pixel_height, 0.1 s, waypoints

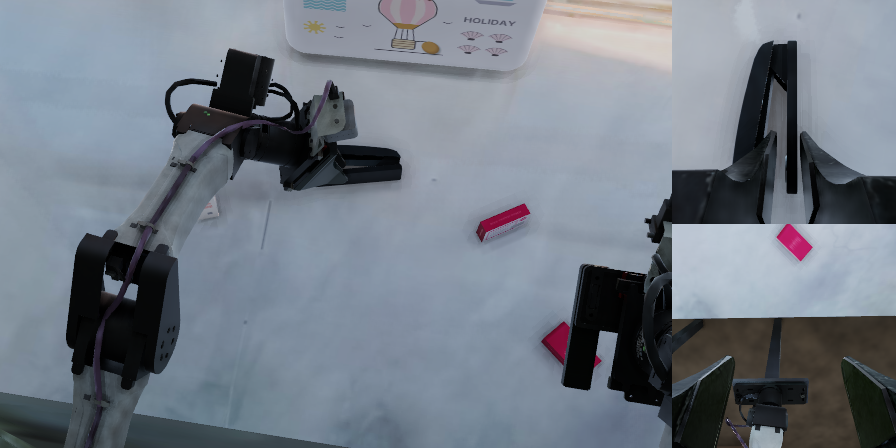R 260 725 190, 8 89 45, 99 0 -17, 87. L 5 998 532, 86 50 8, 9 1 -100, 19. Camera 1033, 0 91 41, 100 0 0

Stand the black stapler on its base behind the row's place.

R630365309 L340168038501499499481
